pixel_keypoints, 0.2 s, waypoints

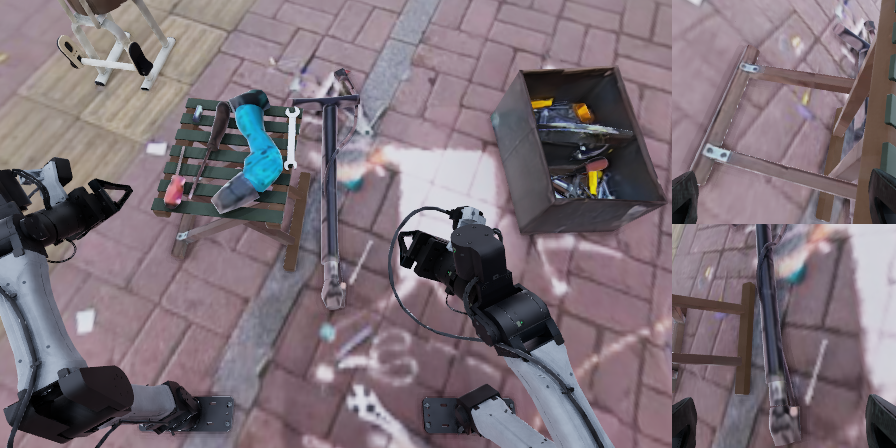R 157 35 744, -32 -37 87, 86 27 43, 84. L -431 -45 783, 29 -37 88, 81 -40 -43, 84. Camera 992, -1 -41 -91

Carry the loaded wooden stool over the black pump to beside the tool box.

R602574506545503483581529499 L227484530293424504275460520
